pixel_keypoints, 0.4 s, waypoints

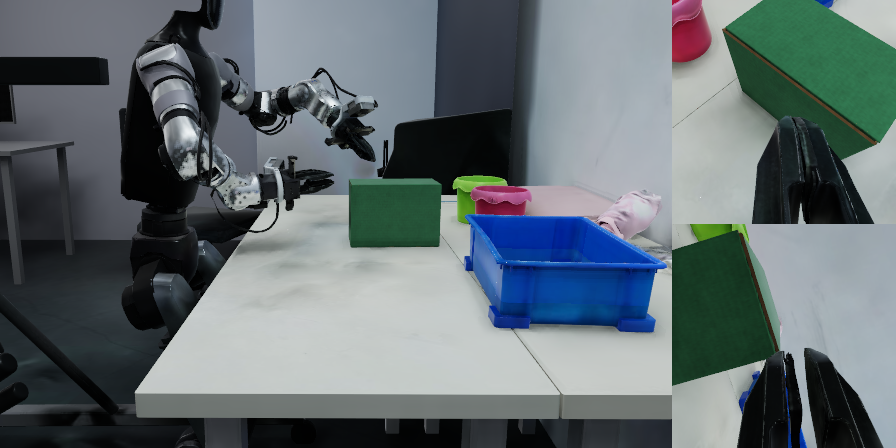R -15 -83 1097, 94 -15 32, 1 -90 -45, 9. L 71 -138 1223, 56 69 -46, -72 14 -68, 0. Camera 272, 0 -98 -20

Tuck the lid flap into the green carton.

R429446500492442499492424501 L489342514522388512528387512
